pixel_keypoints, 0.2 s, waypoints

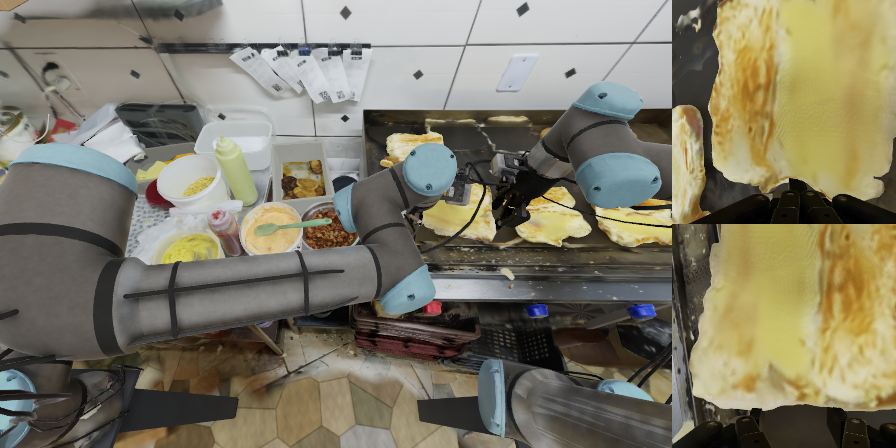R 391 -20 673, -8 54 84, 21 -81 54, 55. L 208 -53 698, 22 10 97, -18 98 -5, 0. Camera 594, 0 -55 -83

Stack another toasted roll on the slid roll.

R690437495659503496655467496 L585451490581472491582460491
